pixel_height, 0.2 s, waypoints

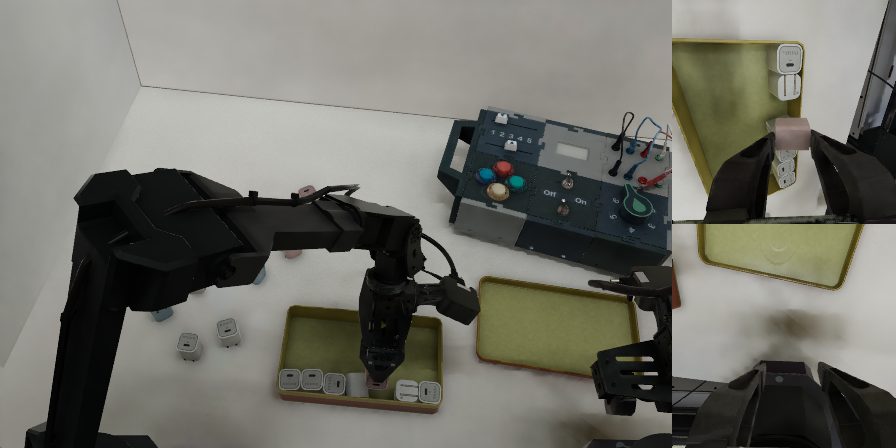R 342 677 215, 0 100 0, 100 0 1, 52. L 52 741 290, -6 91 -41, -8 -41 -91, 34. Camera 820, 0 82 57, 100 0 0

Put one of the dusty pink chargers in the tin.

R637406143500500500499 L384361086501501497486
